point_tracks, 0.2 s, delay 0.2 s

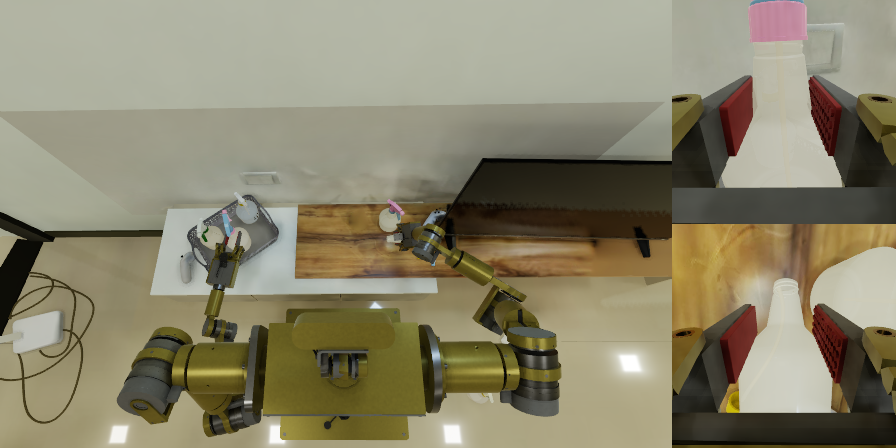R 252 57 1411, -15 10 98, -9 -99 9, 41. L -391 41 1325, 13 -90 42, 99 12 -4, 36. Camera 1410, -2 -39 -92
0: (408.4, 236.0, 1.293)
1: (398.6, 245.5, 1.408)
2: (397.0, 230.5, 1.414)
10: (225.5, 264.5, 1.275)
11: (240.9, 235.7, 1.324)
12: (226.6, 233.9, 1.326)

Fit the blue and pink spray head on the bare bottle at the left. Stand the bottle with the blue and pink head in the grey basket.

0: (408.4, 236.0, 1.293)
1: (398.6, 245.7, 1.408)
2: (396.9, 230.4, 1.414)
10: (213.0, 271.5, 1.271)
11: (220.6, 241.3, 1.323)
12: (215.3, 241.2, 1.323)
